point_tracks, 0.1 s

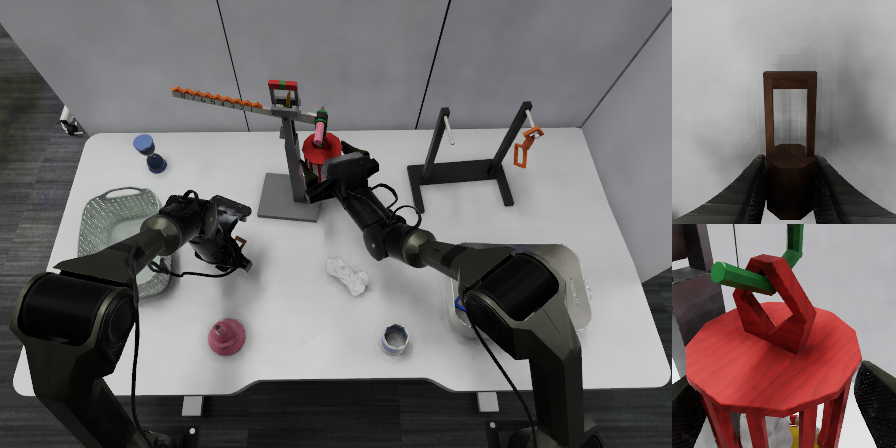R -22 -128 849, -48 -69 54, 87 -44 22, 81. L -219 74 883, 2 40 91, 88 43 -21, 24. Camera 857, 0 -46 -89
0: (356.6, 198.2, 0.783)
1: (301.1, 167.8, 0.838)
2: (347.6, 146.2, 0.859)
10: (209.1, 238.8, 0.774)
11: (235.1, 266.4, 0.879)
12: (216.6, 256.3, 0.888)

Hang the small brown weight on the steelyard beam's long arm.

0: (361.2, 204.8, 0.774)
1: (304.2, 174.0, 0.828)
2: (351.7, 151.5, 0.850)
10: (205.6, 239.5, 0.761)
11: (228.7, 252.3, 0.877)
12: (220.5, 246.8, 0.880)
